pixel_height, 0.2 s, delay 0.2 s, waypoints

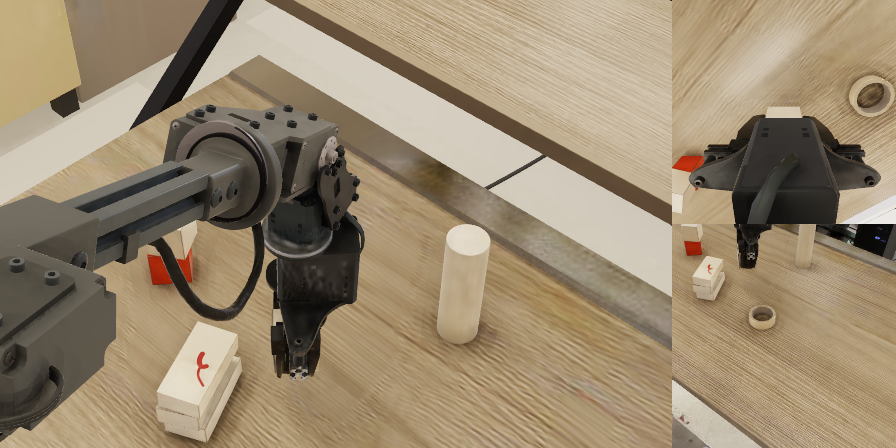R -26 513 419, -3 100 3, 6 3 -100, 29. Camera 576, 0 70 71, 100 0 0

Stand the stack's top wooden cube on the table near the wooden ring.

R334358056495463499490
